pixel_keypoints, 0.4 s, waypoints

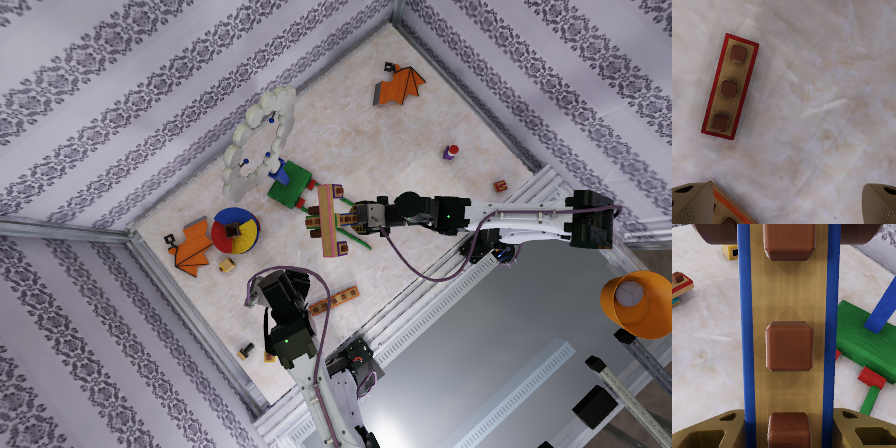R 48 -14 780, -89 7 45, -9 -100 -1, 31. L -124 168 778, -22 -15 96, 30 -95 -8, 65. Camera 950, -1 -11 -99

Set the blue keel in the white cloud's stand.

R553483515515492544515481548 L451624583458579578442621567
